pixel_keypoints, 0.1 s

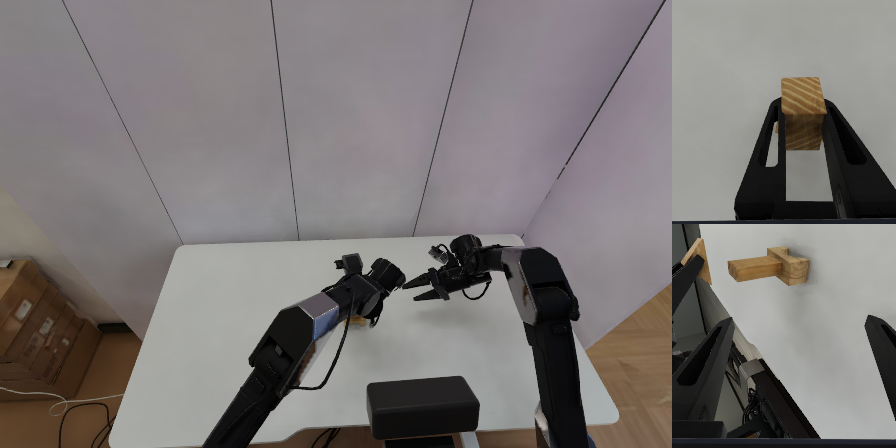R 208 183 919, -85 36 38, 52 51 69, 83. L 38 181 884, -15 9 98, 97 -17 17, 24. Camera 892, 0 -69 -72

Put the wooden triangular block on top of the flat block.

R620582500568590497583613503 L528616502522605500514607504
